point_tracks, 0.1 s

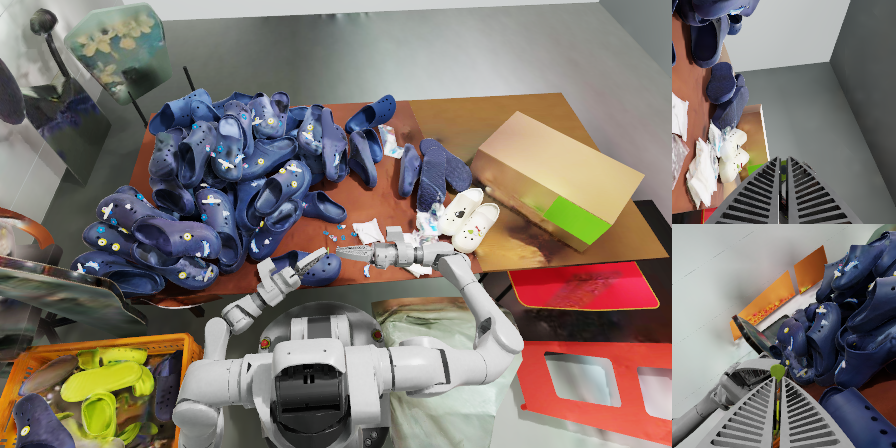R 13 94 1192, -100 -3 4, 5 -37 93, 4. L -45 93 1189, 78 -58 24, -1 -39 -92, 5. Camera 1298, -1 -55 -84
0: (376.3, 253.6, 1.188)
1: (339.9, 254.0, 1.181)
2: (340.1, 250.8, 1.203)
10: (293.1, 274.3, 1.161)
11: (322.3, 251.0, 1.177)
12: (322.6, 253.4, 1.201)

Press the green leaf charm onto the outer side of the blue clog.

0: (374.9, 252.3, 1.186)
1: (338.4, 252.8, 1.178)
2: (338.7, 249.5, 1.201)
10: (293.0, 274.3, 1.161)
11: (322.3, 251.1, 1.179)
12: (322.6, 253.2, 1.199)
